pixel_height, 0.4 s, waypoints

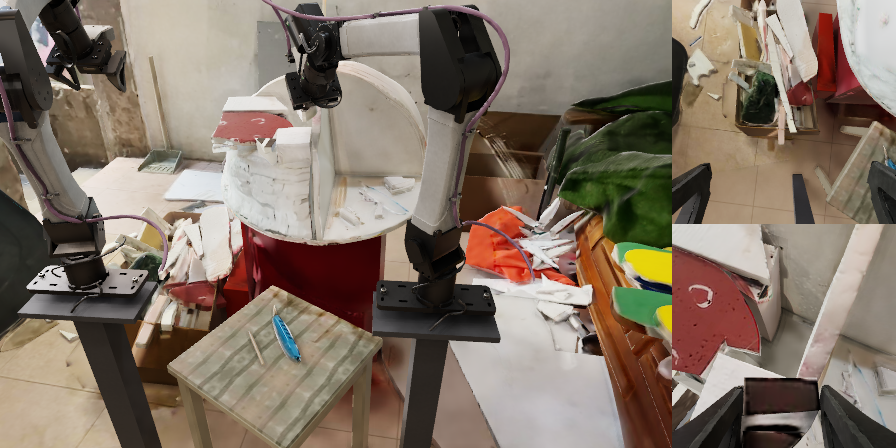R -61 304 1003, -20 63 75, 94 -9 33, 42. L -481 258 966, 1 87 48, 100 2 -5, 90. Camera 1158, 0 52 85, 100 0 0

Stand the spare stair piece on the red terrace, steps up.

R257093858502492499458 L099085900
